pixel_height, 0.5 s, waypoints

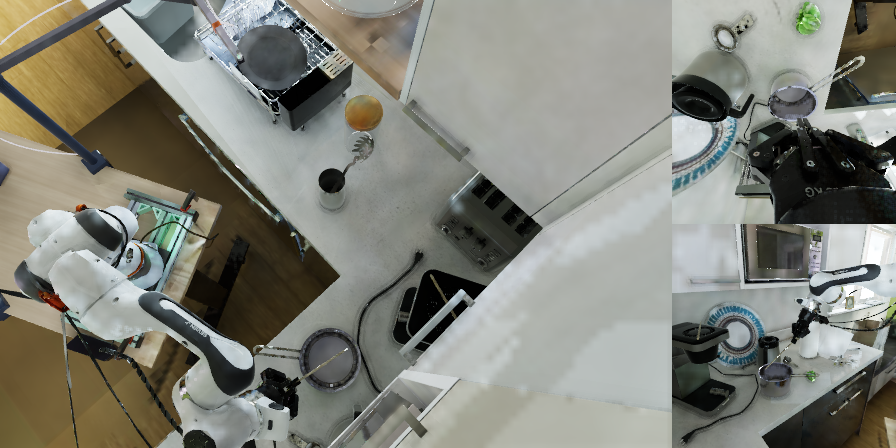R -100 1202 -58, 41 87 28, -55 -1 84, 6. Camera 1450, 0 96 28, 100 0 0

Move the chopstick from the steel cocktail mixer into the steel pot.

R298382182500500500494
